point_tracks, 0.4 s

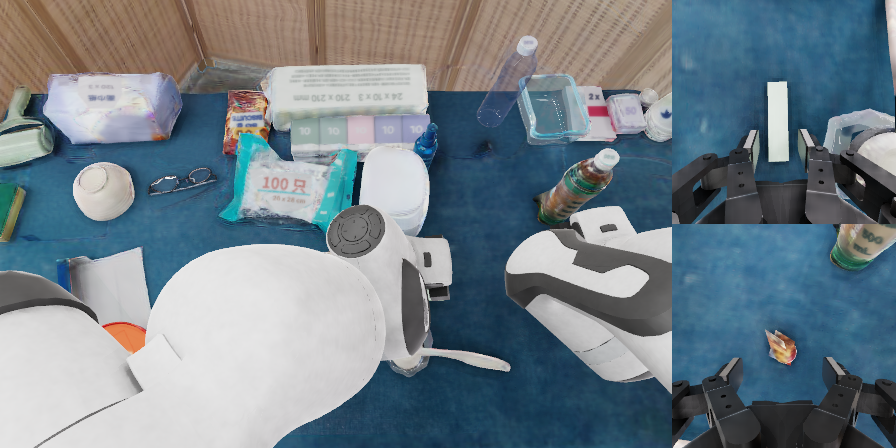R 351 93 763, -4 17 99, 98 -16 7, 71. L 132 120 806, 34 35 88, 0 93 -37, 36. Camera 819, 1 -37 -93
0: (590.1, 276.0, 0.645)
1: (521.8, 284.6, 0.760)
2: (573.9, 275.3, 0.766)
10: (396.2, 275.7, 0.701)
11: (412.4, 308.4, 0.796)
12: (410.4, 277.1, 0.816)

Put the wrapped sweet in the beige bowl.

0: (581.6, 277.5, 0.667)
1: (516.6, 285.6, 0.782)
2: (567.0, 276.6, 0.788)
10: (397.5, 268.8, 0.667)
11: (414.5, 303.8, 0.762)
12: (412.4, 271.3, 0.783)
